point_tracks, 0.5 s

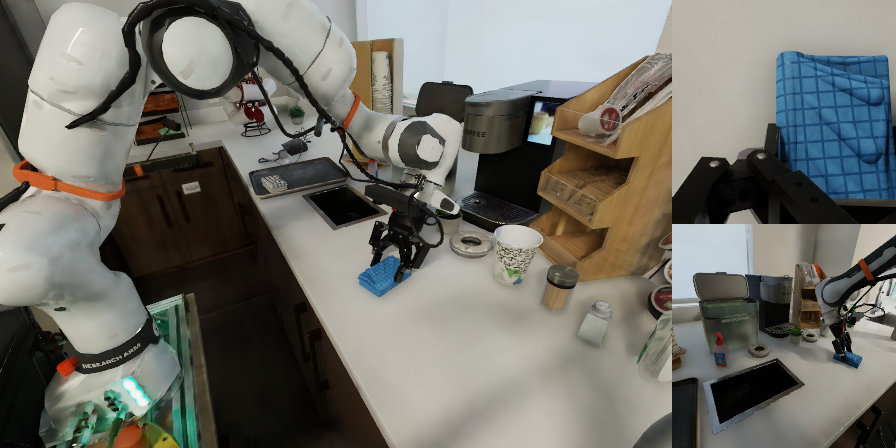R 110 107 730, -34 93 15, -62 -34 71, 68. Camera 484, -9 -87 -49
0: (405.9, 222.2, 0.712)
1: (400.6, 281.5, 0.699)
2: (371.8, 263.8, 0.761)

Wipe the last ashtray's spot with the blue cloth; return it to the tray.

0: (385.1, 231.3, 0.698)
1: (372.7, 287.5, 0.698)
2: (357.7, 277.3, 0.732)
